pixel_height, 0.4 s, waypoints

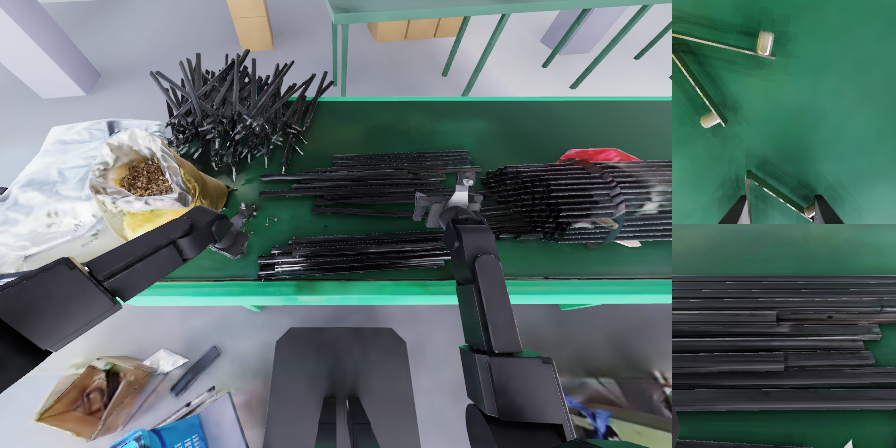R 264 441 339, 2 38 92, 100 -3 0, 99. L -280 573 241, 0 100 2, 92 1 -40, 27. Base. Camera 586, 0 87 50, 100 0 0

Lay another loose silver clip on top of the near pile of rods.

R438196145 L235251029497499502473 B500500500
